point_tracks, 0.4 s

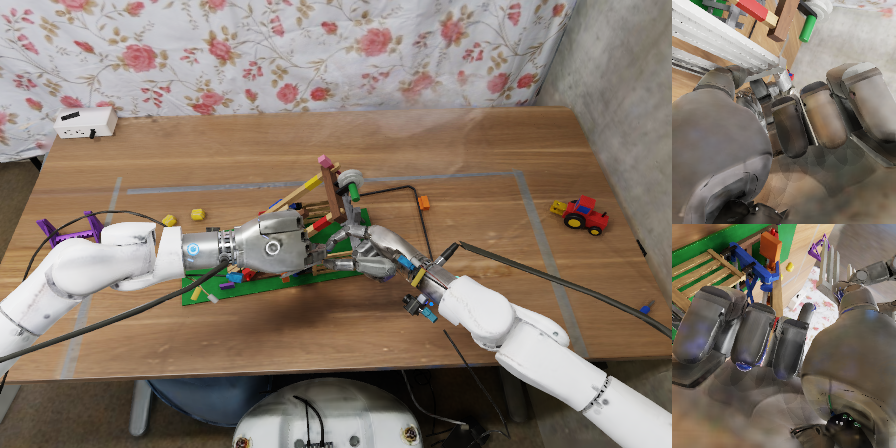R -14 57 798, -95 24 19, -2 57 -82, 25, tips -44 -148 239, -41 -180 239, -19 -148 138, 2 -149 134, 22 -157 126. L -45 46 787, 30 -14 94, 86 -39 -33, 5, tips -66 162 221, -66 175 222, -35 155 127, -17 158 124, 2 165 116. Camera 896, 0 -56 -83
0: (394.4, 240.7, 0.775)
1: (328.7, 248.7, 0.816)
2: (327.8, 264.5, 0.779)
3: (-0.044, -0.148, 0.239)
4: (-0.041, -0.180, 0.239)
5: (-0.019, -0.148, 0.138)
6: (0.002, -0.149, 0.134)
7: (0.022, -0.157, 0.126)
10: (282.0, 266.1, 0.674)
11: (316.4, 247.8, 0.783)
12: (304.2, 253.1, 0.791)
13: (-0.066, 0.162, 0.221)
14: (-0.066, 0.175, 0.222)
15: (-0.035, 0.155, 0.127)
16: (-0.017, 0.158, 0.124)
17: (0.002, 0.165, 0.116)

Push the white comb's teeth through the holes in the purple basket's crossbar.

0: (385.5, 241.9, 0.780)
1: (320.6, 250.9, 0.820)
2: (319.7, 266.2, 0.784)
3: (-0.044, -0.147, 0.239)
5: (-0.019, -0.147, 0.138)
10: (282.0, 266.1, 0.674)
11: (315.1, 248.4, 0.783)
12: (305.5, 252.6, 0.790)
13: (-0.066, 0.161, 0.221)
